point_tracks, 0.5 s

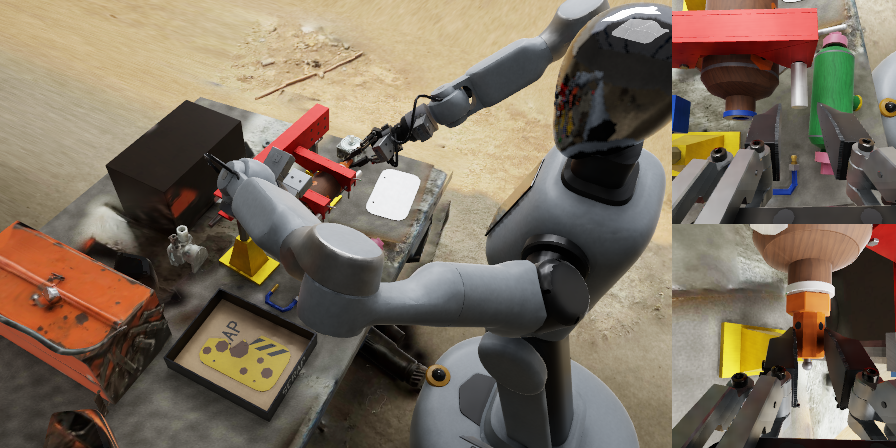R 34 -159 1449, -82 42 40, -55 -77 -31, 20. L -68 -14 1237, 31 18 94, 84 42 -35, 27. Camera 1189, 1 -66 -75
0: (388.2, 140.9, 1.402)
1: (353.0, 169.0, 1.456)
2: (344.7, 156.7, 1.443)
10: (284.4, 206.4, 1.125)
11: (314.3, 222.0, 1.229)
12: (297.0, 213.2, 1.246)

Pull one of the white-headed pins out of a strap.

0: (388.1, 142.0, 1.404)
1: (351.1, 167.2, 1.455)
2: (346.9, 161.1, 1.448)
10: (293.0, 210.1, 1.164)
11: (321.1, 224.7, 1.268)
12: (305.2, 216.6, 1.284)
